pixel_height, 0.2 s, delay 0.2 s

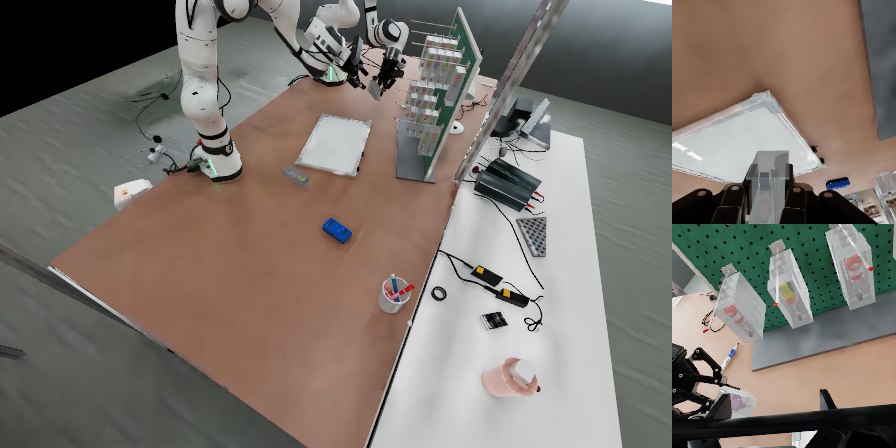R 175 596 1303, 76 64 13, -16 37 -91, 78. L 274 718 1440, -29 68 -67, 79 -23 -57, 27. Camera 876, 4 80 60, 100 -6 0

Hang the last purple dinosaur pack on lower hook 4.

R365082278500500500499 L376095177491465529473
